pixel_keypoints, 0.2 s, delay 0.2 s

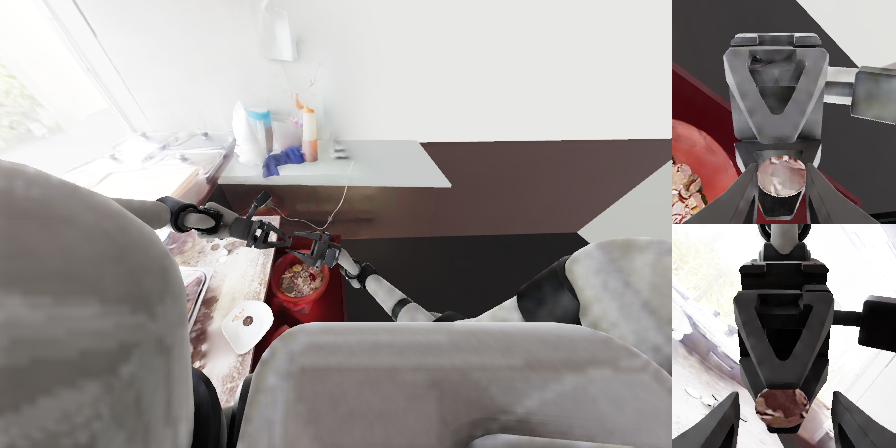R -119 49 539, -91 -29 -30, 29 -96 3, 45. L -132 46 533, 91 30 28, 27 7 -96, 23. Base. Camera 513, 0 -70 -71

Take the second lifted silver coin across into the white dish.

R497543500453546500460508501 L405506500452526510451524495 B500500500
